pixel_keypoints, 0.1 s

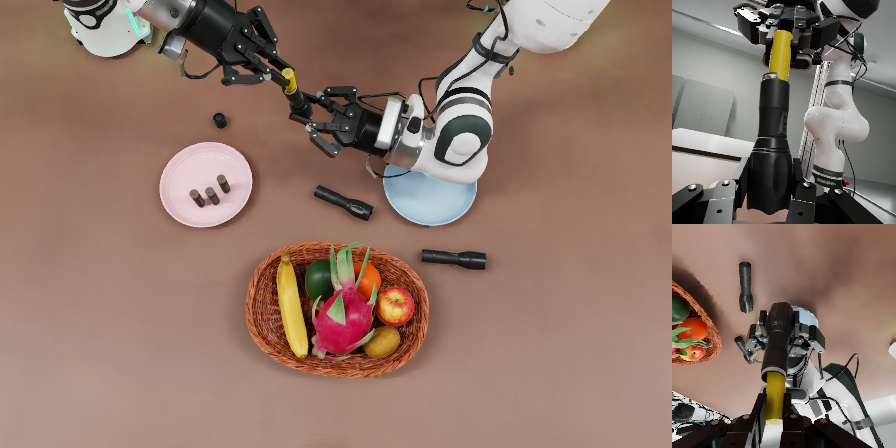R -84 -236 818, 70 35 63, 29 -94 19, 18. L -65 -209 930, -93 -30 -19, 28 -95 12, 38. Camera 1050, -2 -33 -94

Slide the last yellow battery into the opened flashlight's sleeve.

R388209502448283504452267500 L524356498464315496461330501
